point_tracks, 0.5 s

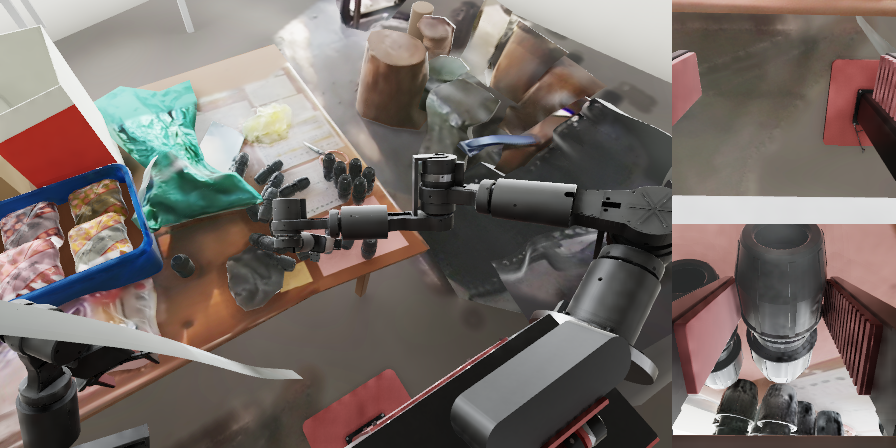R -24 53 1140, 22 4 98, -96 -15 22, 45. L -438 322 812, 0 53 85, 86 -43 27, 86. Camera 1036, 2 -52 -85
0: (317.7, 241.7, 1.023)
1: (338.3, 243.0, 1.133)
2: (318.1, 239.6, 1.147)
10: (107.3, 359.0, 0.709)
11: (159.6, 358.1, 0.826)
12: (111.0, 384.0, 0.797)

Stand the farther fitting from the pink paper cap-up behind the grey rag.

0: (315.4, 234.4, 0.985)
1: (334.3, 237.0, 1.097)
2: (318.3, 233.9, 1.108)
10: (107.3, 358.9, 0.710)
11: (159.6, 358.1, 0.826)
12: (111.0, 384.0, 0.797)
